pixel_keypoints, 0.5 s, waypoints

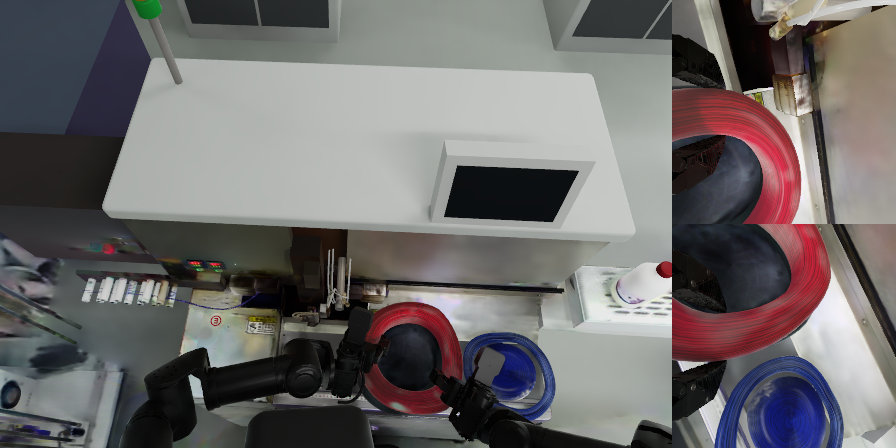R 283 386 1152, 5 6 100, 89 46 -7, 56. L 93 289 1216, 31 -11 95, 93 24 -28, 52. Camera 1342, -1 -47 -88

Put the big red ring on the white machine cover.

R623756470605729472619739475 L520690473538667480527662471
